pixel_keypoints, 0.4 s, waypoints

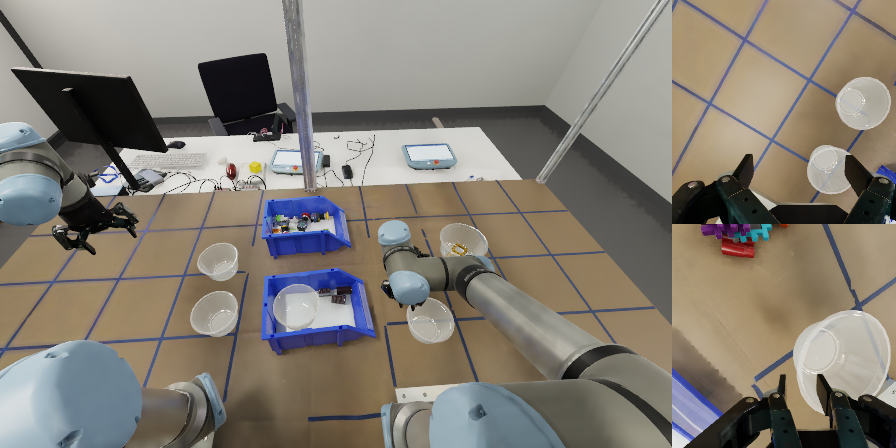R 219 249 844, 27 74 61, 85 11 -51, 34. L -565 52 705, -2 64 76, 82 -43 38, 90. Camera 901, 0 -68 -74

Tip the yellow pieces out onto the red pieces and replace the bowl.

R566583495563616493578621498 L250483500
